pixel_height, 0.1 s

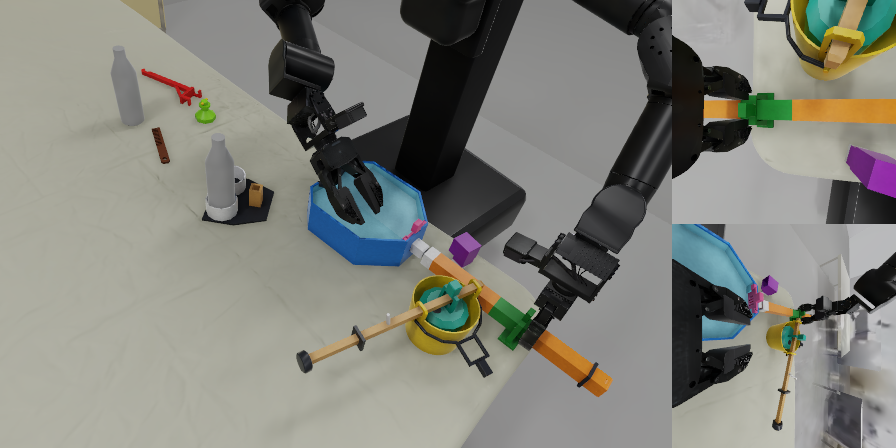R 156 705 708, 59 57 -56, -69 0 -73, 38. L 512 830 527, 4 100 -3, 67 0 74, 33. Camera 865, 9 72 69, 99 -13 0

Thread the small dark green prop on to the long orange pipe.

R368214160500500500501 L530334034500500500467
